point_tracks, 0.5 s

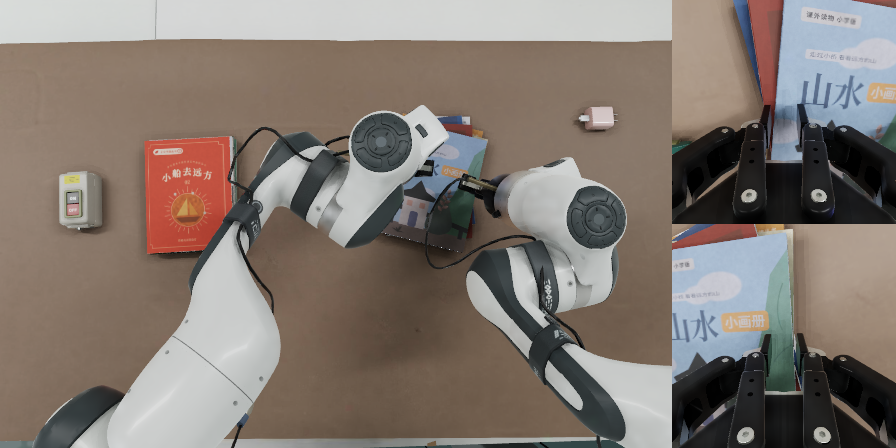R 269 -68 821, -8 -19 98, 94 32 13, 26. L 115 -105 822, 19 -4 98, 97 13 -18, 26. Camera 861, 0 -11 -99
0: (506.1, 196.4, 0.703)
1: (466.2, 184.5, 0.818)
2: (487.7, 192.5, 0.824)
10: (392.8, 162.6, 0.705)
11: (408.4, 170.5, 0.818)
12: (384.4, 167.9, 0.827)

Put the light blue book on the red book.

0: (507.2, 197.9, 0.701)
1: (466.8, 185.7, 0.815)
2: (488.4, 193.7, 0.822)
10: (392.2, 162.1, 0.705)
11: (407.9, 170.1, 0.819)
12: (383.8, 167.5, 0.827)
